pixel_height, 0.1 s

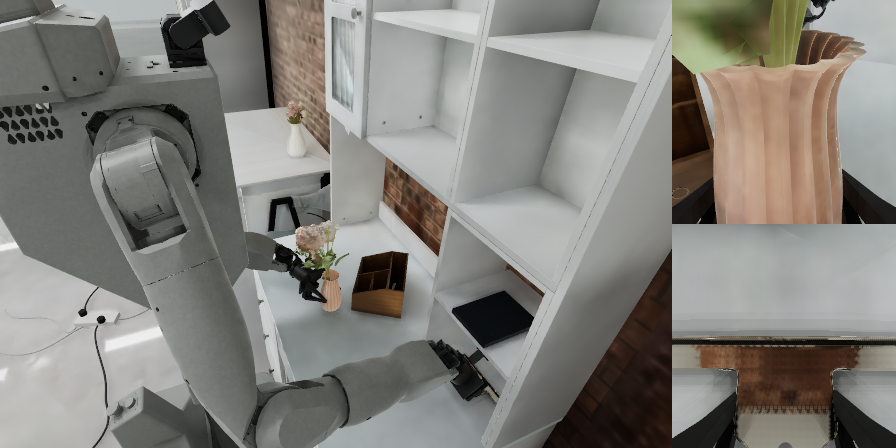R 365 918 592, 58 78 23, 37 -1 -93, 56. L -16 855 858, 76 15 -63, -64 0 -77, 67. Camera 940, 0 56 83, 100 0 0

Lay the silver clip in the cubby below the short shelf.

R472382021500500500459 L331294085500500500493
